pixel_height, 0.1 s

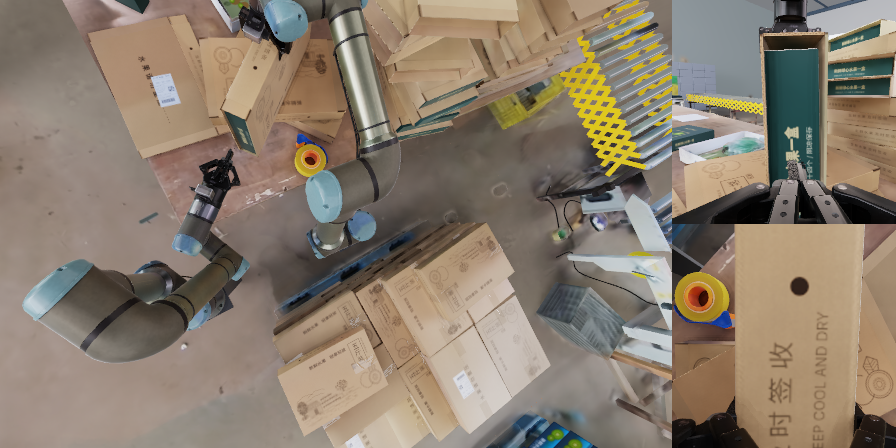R -32 793 570, 0 100 1, -93 0 36, 74. L -144 895 277, 35 8 93, 93 -1 -36, 0. Camera 1509, 21 97 7, 98 -21 0

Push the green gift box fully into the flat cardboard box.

R268050712499500500477 L233139666509501494500
